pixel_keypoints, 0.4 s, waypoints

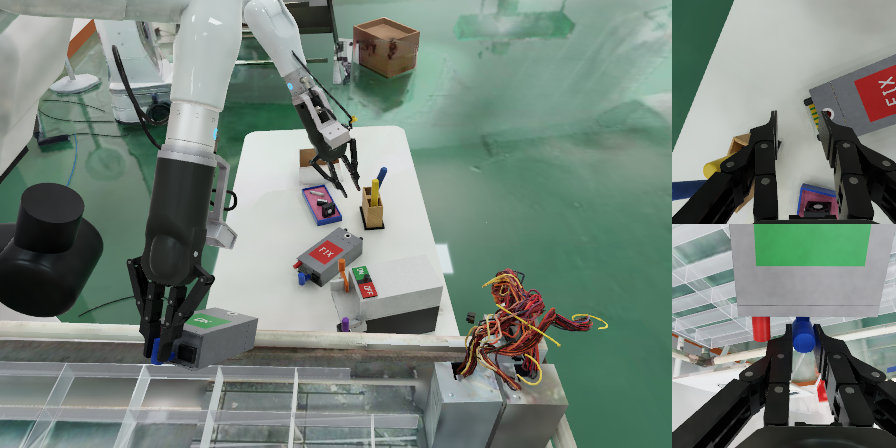R -221 156 611, -16 99 3, 93 16 -32, 16. L 35 -82 1176, 42 84 33, -85 49 -17, 31. Camera 876, -1 -77 -64

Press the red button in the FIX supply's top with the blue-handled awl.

R324578455295728421310734432 L497365527509438532529420530
